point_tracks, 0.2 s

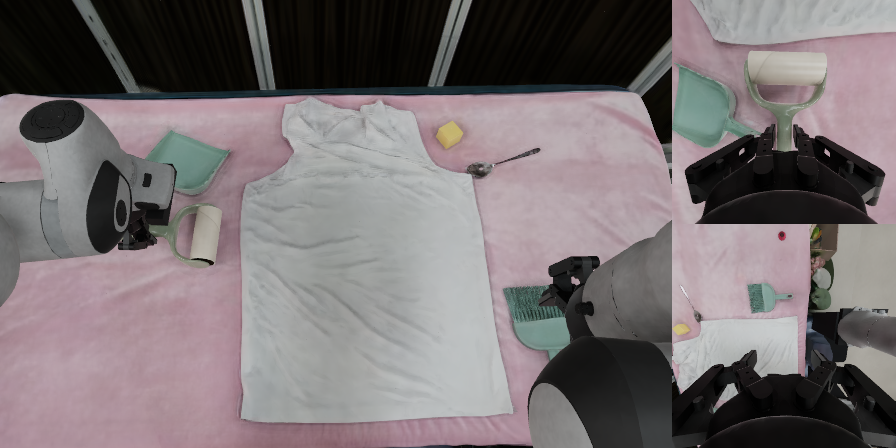R 240 130 518, 1 39 92, 1 92 -39, 85. L -327 9 835, -3 39 92, -2 92 -39, 28. Camera 846, 0 -38 -93
0: (614.6, 321.0, 0.408)
1: (547.8, 296.6, 0.539)
2: (566.1, 394.9, 0.497)
10: (123.5, 199.6, 0.725)
11: (147.5, 241.9, 0.826)
12: (152.2, 216.7, 0.845)

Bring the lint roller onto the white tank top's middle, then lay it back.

10: (126.2, 205.4, 0.734)
11: (152.9, 238.6, 0.842)
12: (155.0, 227.8, 0.849)
